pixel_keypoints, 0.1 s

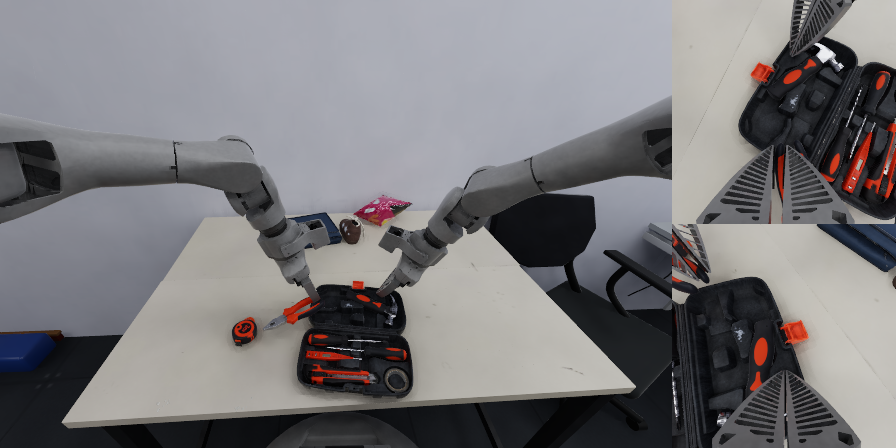R 128 193 766, -38 67 64, 43 -48 76, 0. L -56 184 702, 28 73 62, 40 49 -77, 12. Base. Camera 615, 0 -85 -53

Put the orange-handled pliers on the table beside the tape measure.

R568567500544606500546599500 L454562495473608508469601494 B500500500
